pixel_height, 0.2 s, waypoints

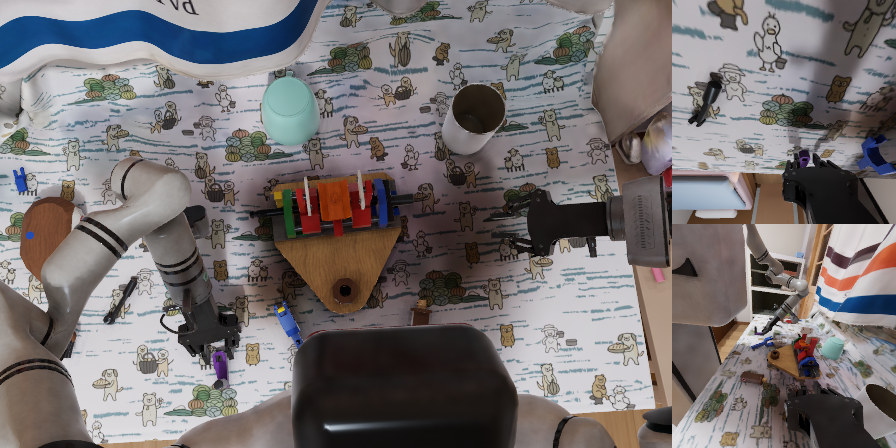R 227 815 165, -84 55 5, -4 -14 99, 22. L -179 942 -3, 13 79 -59, 98 -1 21, 31. Camera 964, 0 98 20, 100 0 0

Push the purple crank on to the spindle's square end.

R504227149500499498499 L218353019500499500501
